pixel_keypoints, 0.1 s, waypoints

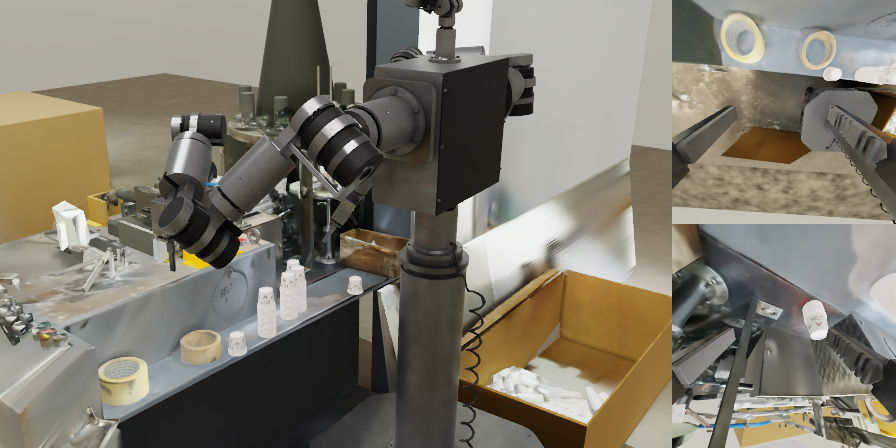R -21 29 2202, -51 77 39, -23 31 -92, 78. L -329 78 1603, -1 94 33, 57 -27 78, 78. Camera 939, 0 -94 -34

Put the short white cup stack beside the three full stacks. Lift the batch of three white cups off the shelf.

R502492500478527494475543493 L349475501368541501336562501
